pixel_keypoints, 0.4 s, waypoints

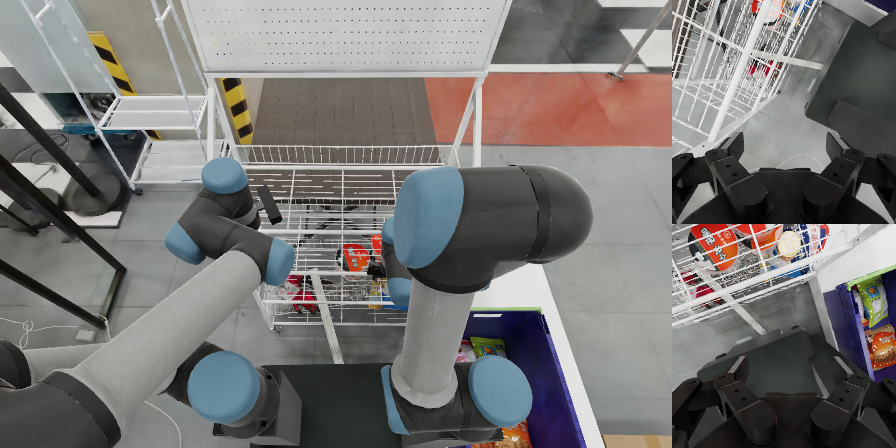R 165 177 1068, 8 56 82, 94 24 -26, 85. L -206 52 914, 0 49 87, 44 78 -44, 85. Camera 1817, -1 -54 -84

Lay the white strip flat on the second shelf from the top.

R533600630519619614550626623 L413522569426578564419526562
